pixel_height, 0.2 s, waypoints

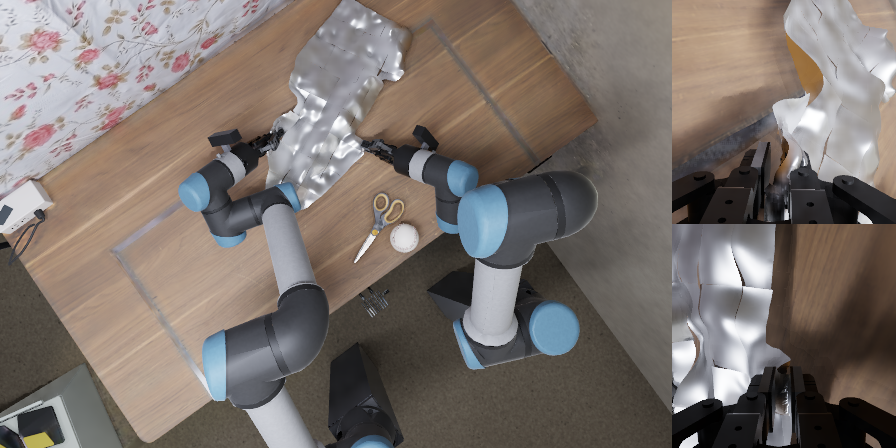R 88 1385 283, -72 58 38, 51 82 -27, 9. L -148 1357 310, 58 55 60, 72 -69 -5, 9. Camera 1429, 0 100 6, 100 0 0

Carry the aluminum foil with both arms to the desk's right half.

R369147040500500500491 L277134069500500500491
